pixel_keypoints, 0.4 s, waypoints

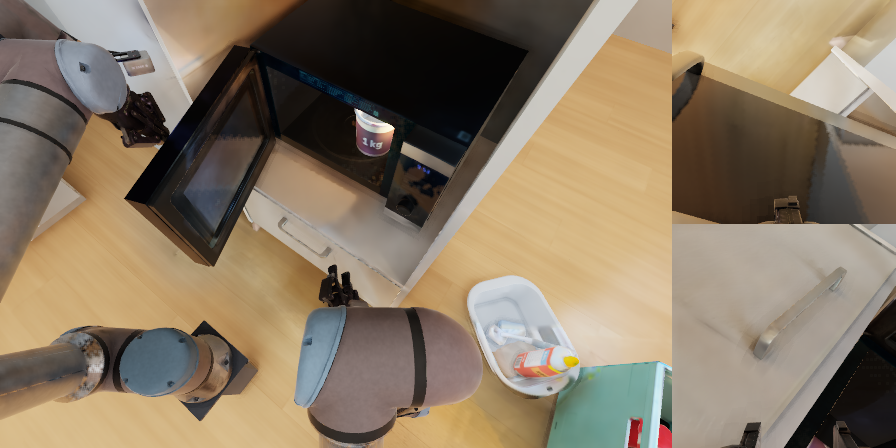R 9 124 794, -6 -79 61, -62 -45 -65, 48. L -329 -163 625, 42 40 82, -8 -88 47, 1. Camera 1094, 0 -47 -88

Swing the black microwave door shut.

R513643432534576413505562445 L347350453396398470399405476
